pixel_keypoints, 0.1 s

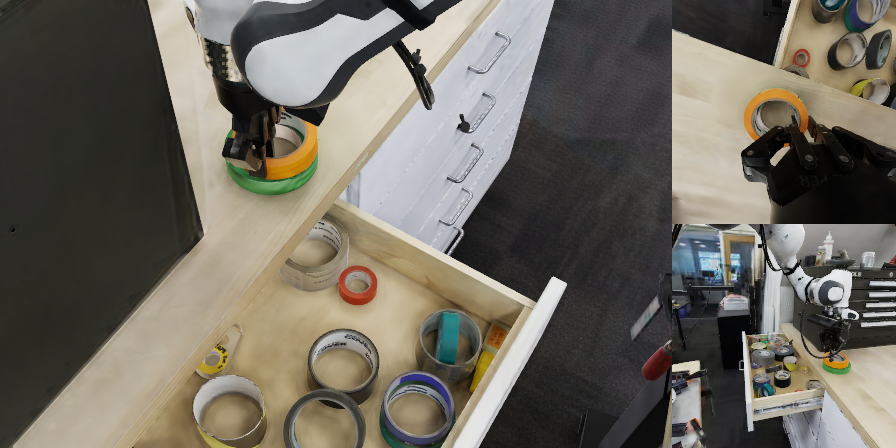R -90 -76 920, 2 58 81, -28 78 -56, 19. Camera 756, 0 -58 -82

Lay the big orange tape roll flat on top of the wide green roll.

R415297499435375507416435491
